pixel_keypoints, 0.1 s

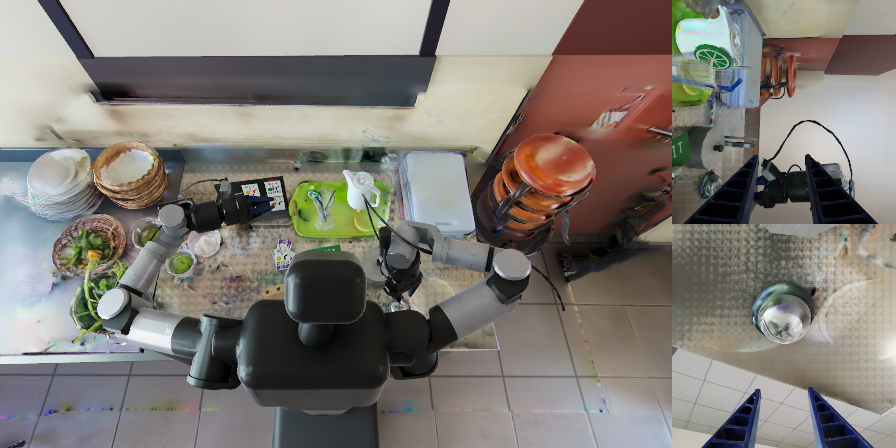R 218 236 1201, 9 62 78, 87 -43 24, 39. L -199 -64 1151, 91 -27 33, 15 -51 -84, 39. Camera 1309, 2 -47 -88

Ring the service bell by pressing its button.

done
